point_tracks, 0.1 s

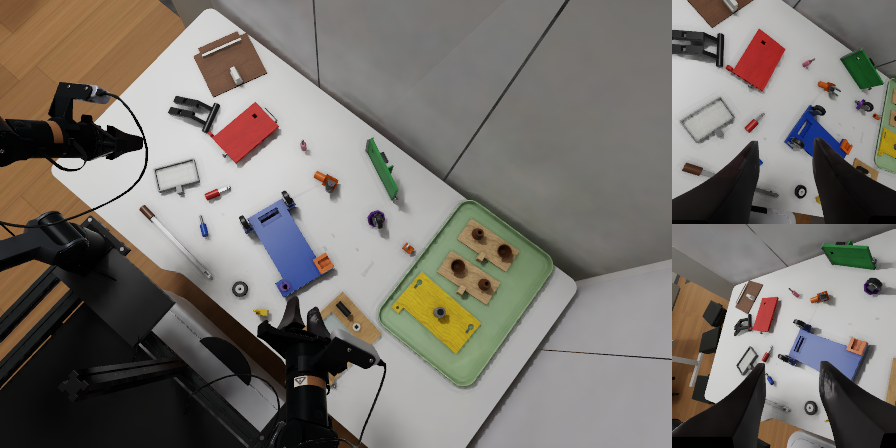R -52 141 827, -7 -68 73, 72 47 51, 39. L -369 -146 903, 53 -11 84, 85 18 -50, 38. Camera 1191, 0 -22 -98
0: (305.7, 377.0, 0.740)
1: (289.9, 303.5, 0.813)
2: (317.1, 317.6, 0.842)
10: (60.9, 139.1, 0.802)
11: (138.1, 143.0, 0.888)
12: (117.0, 139.8, 0.918)

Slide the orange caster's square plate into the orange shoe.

0: (314.7, 350.6, 0.744)
1: (296.7, 278.8, 0.813)
2: (319.8, 294.8, 0.847)
10: (84.8, 124.4, 0.804)
11: (160.2, 133.5, 0.889)
12: (139.3, 134.7, 0.920)
